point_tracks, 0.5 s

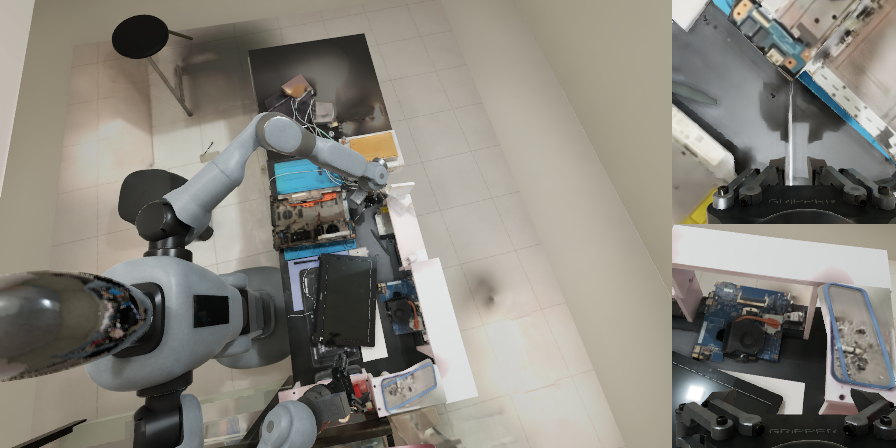R 74 406 775, 56 7 83, 31 90 -29, 102. L 118 -77 1212, 0 29 96, -78 -59 18, 20. Camera 1165, 0 -29 -96
0: (339.1, 389.4, 0.675)
1: (355.6, 348.4, 0.792)
2: (370.7, 395.1, 0.757)
10: (366.2, 195.2, 1.098)
11: (359.6, 203.3, 1.216)
12: (367.1, 208.8, 1.209)

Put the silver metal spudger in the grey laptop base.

10: (366.3, 196.5, 1.107)
11: (359.9, 204.5, 1.225)
12: (367.3, 209.8, 1.218)
